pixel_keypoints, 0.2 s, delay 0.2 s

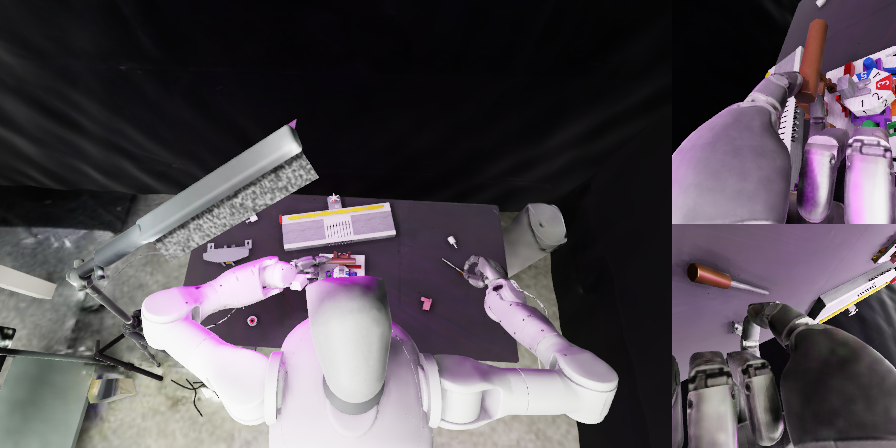R 453 159 1284, -40 12 91, -55 76 -35, 0, tips -36 -93 190, -39 -97 191, -26 -79 97, -5 -80 91, 14 -85 82. L -21 125 1241, 98 -18 10, -2 42 91, 17, tips -40 88 191, -40 116 192, -22 83 95, -3 85 90, 15 90 78. Camera 1301, -1 -40 -91

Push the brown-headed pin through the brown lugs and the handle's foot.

R662578511638574512635579513t500500500i500500500r500500500 L459565500494556494494553507t500500500i500500500m500500500
